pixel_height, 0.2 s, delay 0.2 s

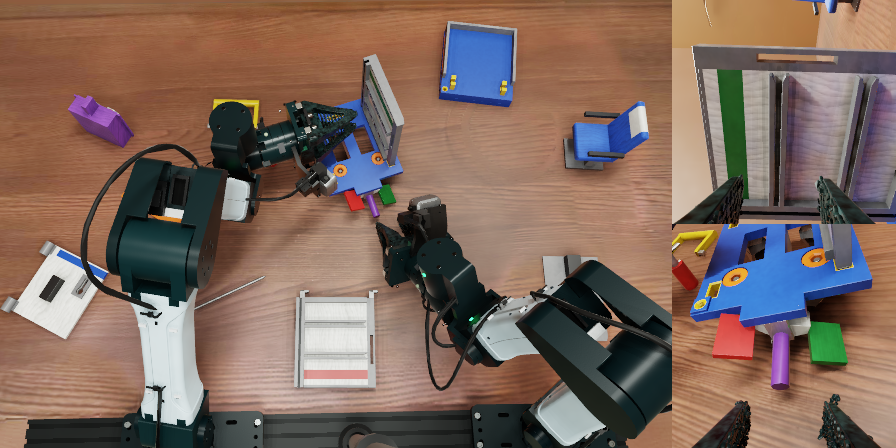R 89 848 288, -41 48 78, 91 26 32, 31. L 20 765 428, 95 1 33, 0 100 -1, 31. Camera 899, 0 95 33, 100 0 0

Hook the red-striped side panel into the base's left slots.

R392227053500499499501 L348122136500501500501
